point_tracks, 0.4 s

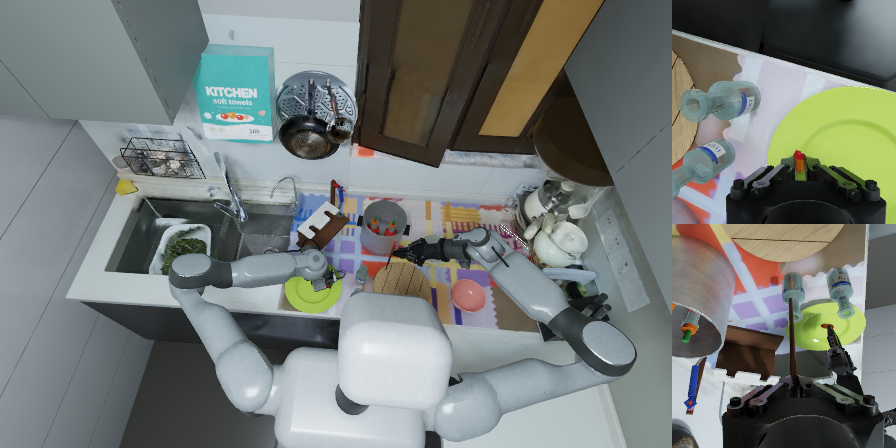R 197 100 1200, -73 11 67, -34 80 -50, 7. L -26 238 1362, 19 42 89, -95 30 7, 12. Camera 1349, 2 -52 -85
0: (426.2, 251.7, 1.119)
1: (395.2, 250.3, 1.207)
2: (393.1, 257.1, 1.193)
10: (322.0, 277.1, 1.256)
11: (325.2, 287.2, 1.363)
12: (333.2, 284.8, 1.361)

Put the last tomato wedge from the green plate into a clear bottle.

0: (426.2, 251.7, 1.119)
1: (394.9, 251.2, 1.205)
2: (393.4, 256.2, 1.195)
10: (326.1, 264.6, 1.256)
11: (334.3, 279.7, 1.351)
12: (339.0, 277.0, 1.351)
